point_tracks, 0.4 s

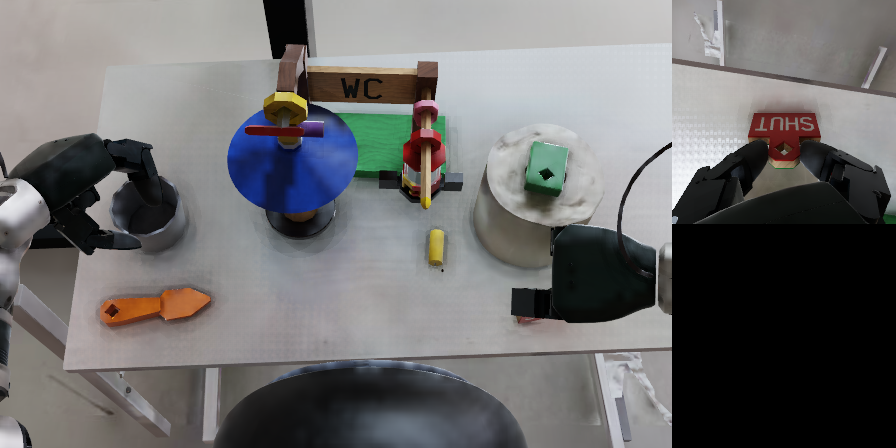R 222 70 754, -2 20 98, -98 19 -5, 25, tips -14 71 130, -15 104 129, -50 44 61. L -188 -5 735, 68 52 51, 34 -85 41, 36, tips 28 63 122, 32 107 128, 53 42 46. Camera 766, -3 -46 -89
0: (603.4, 279.3, 0.636)
1: (581.3, 290.0, 0.755)
2: (537.8, 298.6, 0.753)
3: (-0.014, 0.071, 0.130)
4: (-0.015, 0.104, 0.129)
5: (-0.050, 0.044, 0.061)
10: (32.1, 147.4, 0.674)
11: (154.7, 194.3, 0.747)
12: (128.7, 243.4, 0.724)
13: (0.028, 0.063, 0.122)
14: (0.032, 0.107, 0.128)
15: (0.053, 0.042, 0.046)

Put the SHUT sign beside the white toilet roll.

0: (605.0, 280.9, 0.638)
1: (592.8, 290.6, 0.756)
2: (531.5, 302.6, 0.754)
3: (-0.015, 0.066, 0.132)
4: (-0.015, 0.106, 0.129)
10: (32.5, 147.2, 0.674)
11: (156.4, 191.6, 0.748)
12: (127.5, 246.2, 0.722)
14: (0.031, 0.106, 0.127)
